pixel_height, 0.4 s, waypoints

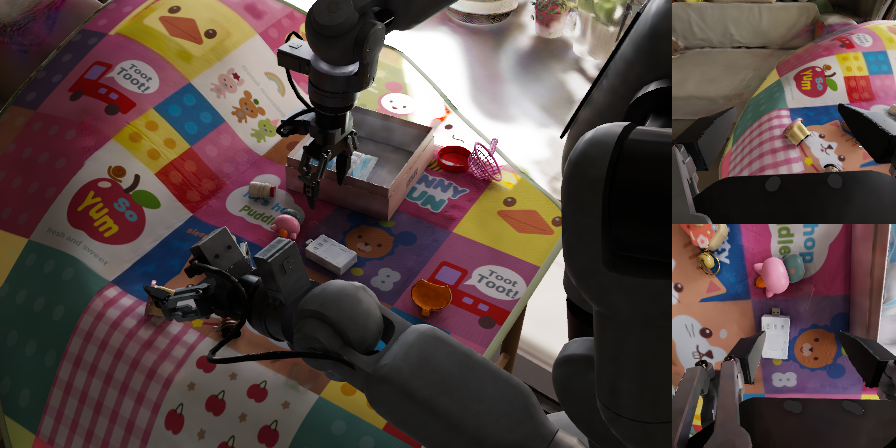R -16 862 1045, -6 100 1, 58 3 81, 74. L -212 779 792, -74 28 61, 64 -1 77, 98. Camera 959, 0 66 75, 100 0 0

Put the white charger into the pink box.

R322219079499504493491
